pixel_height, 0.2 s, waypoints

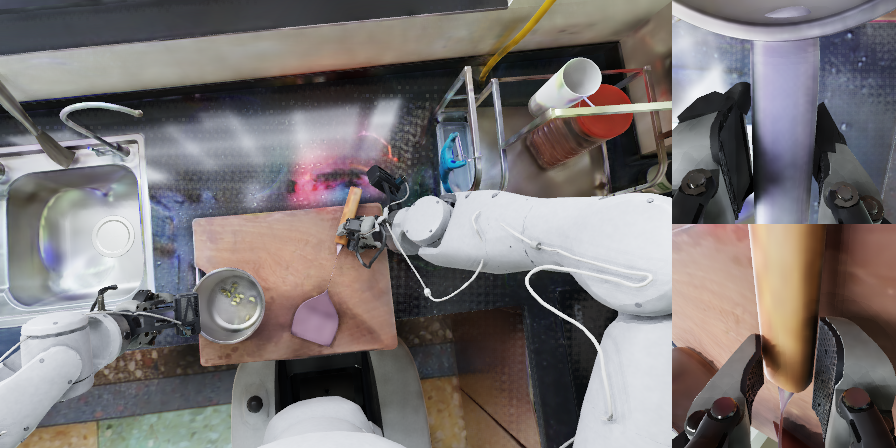R 37 836 66, -59 81 5, 76 57 -31, 25. L -305 797 -84, 20 97 14, 7 13 -99, 24. Camera 889, 2 99 10, 100 -2 0

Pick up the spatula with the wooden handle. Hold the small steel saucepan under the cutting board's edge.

R345234053500500500521 L167310092500500500525
